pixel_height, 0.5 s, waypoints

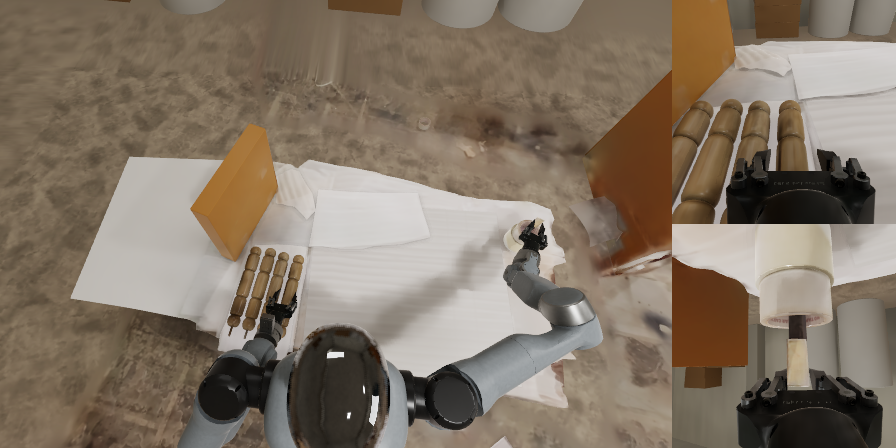R 757 1173 592, 51 26 82, -84 -1 54, 27. L -174 1268 357, 17 56 81, 98 0 -21, 57. Camera 1360, 0 89 45, 100 0 0

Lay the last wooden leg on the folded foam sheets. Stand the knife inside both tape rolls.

R532229144500500500473 L287291105499500500501
